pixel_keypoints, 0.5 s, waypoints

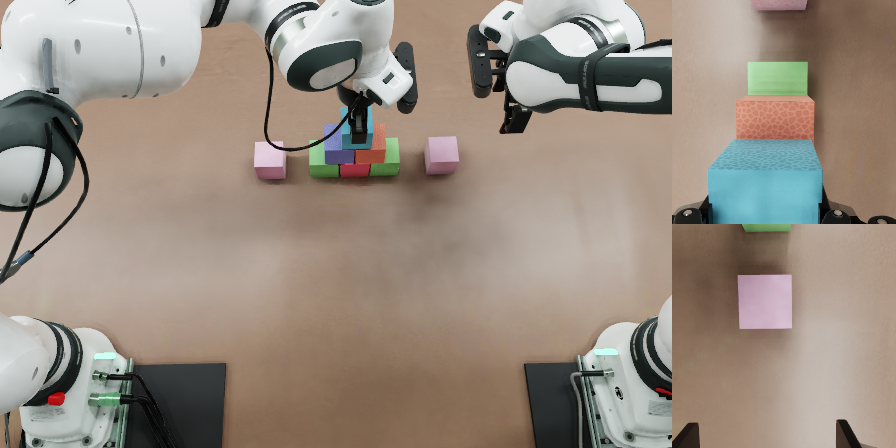R 313 -213 979, 1 35 94, -3 -94 35, 89. L 40 -190 1002, 1 35 94, 2 94 -35, 59. Camera 1029, -1 -35 -94

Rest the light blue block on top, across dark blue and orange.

R684274501668371500660297501 L521301498520392493518320504
